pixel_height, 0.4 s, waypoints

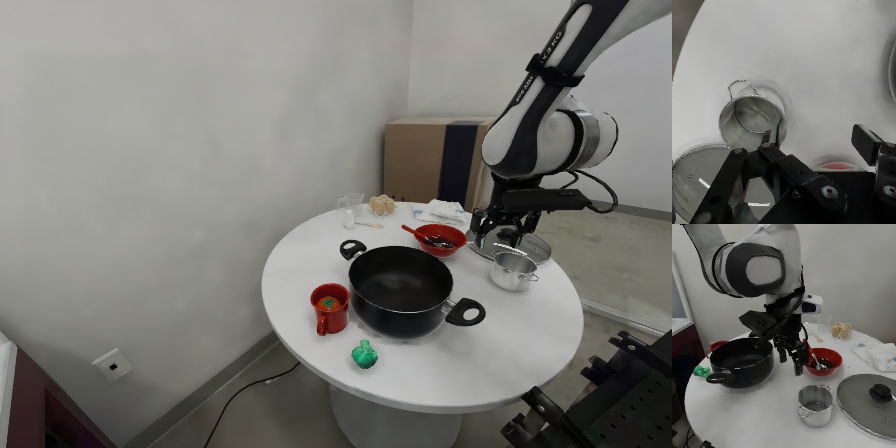R 372 364 524, 0 100 2, -100 0 8, 70. Camera 501, -3 47 88, 100 7 0

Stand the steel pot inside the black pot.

R503242132497498500499
